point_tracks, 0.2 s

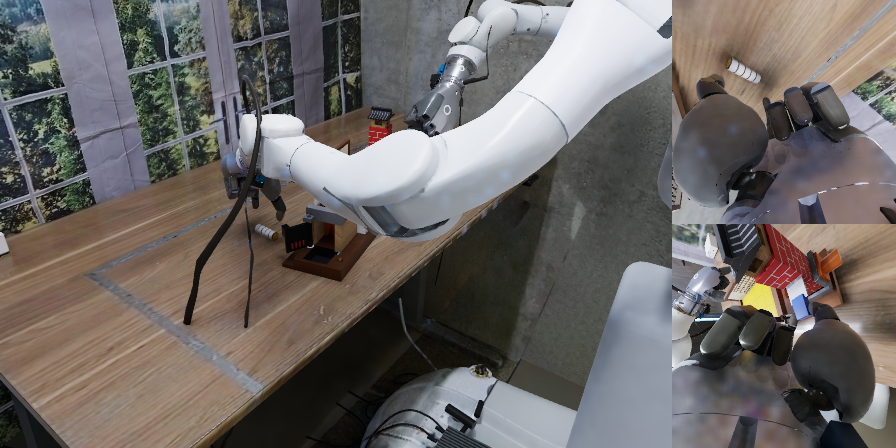R 165 -162 1181, -66 48 58, 38 -46 81, 19, tips -67 -145 228, -65 -175 228, -38 -144 129, -10 -143 128, 2 -156 117. L -149 -25 1075, 1 88 47, -72 -32 62, 66, tips -73 125 224, -73 205 225, -30 148 125, -9 148 127, 6 160 114. Camera 550, 0 -88 -48
0: (450.5, 121.1, 1.112)
1: (406.6, 155.5, 1.165)
2: (411.1, 149.5, 1.197)
3: (-0.067, -0.145, 0.228)
4: (-0.065, -0.175, 0.228)
5: (-0.038, -0.144, 0.129)
6: (-0.010, -0.143, 0.128)
7: (0.002, -0.156, 0.117)
10: (259.3, 157.2, 1.019)
11: (250.9, 205.8, 1.102)
12: (277.5, 218.5, 1.049)
13: (-0.073, 0.125, 0.224)
14: (-0.073, 0.205, 0.225)
15: (-0.030, 0.148, 0.125)
16: (-0.009, 0.148, 0.127)
17: (0.006, 0.160, 0.114)

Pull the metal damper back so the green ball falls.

0: (451.6, 120.9, 1.110)
1: (407.6, 155.1, 1.165)
2: (411.9, 149.4, 1.195)
4: (-0.065, -0.176, 0.228)
10: (259.5, 157.2, 1.019)
11: (250.7, 205.7, 1.103)
12: (278.1, 218.7, 1.048)
13: (-0.073, 0.126, 0.224)
14: (-0.073, 0.204, 0.225)
